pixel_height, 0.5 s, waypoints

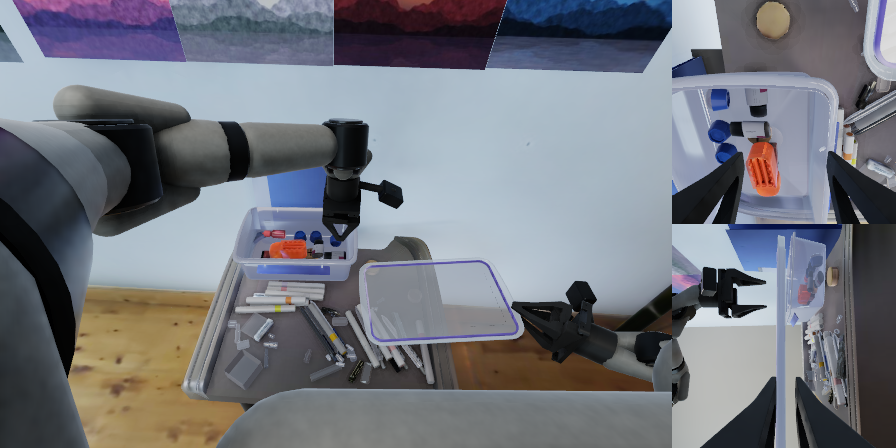R 324 515 305, -84 4 53, 3 100 -3, 12. L 15 476 467, -1 100 0, -5 0 -100, 54. Base. Camera 629, 1 71 71, 100 -1 0

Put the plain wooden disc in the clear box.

R527329118502495503488 L371246086501517513501 B500500496
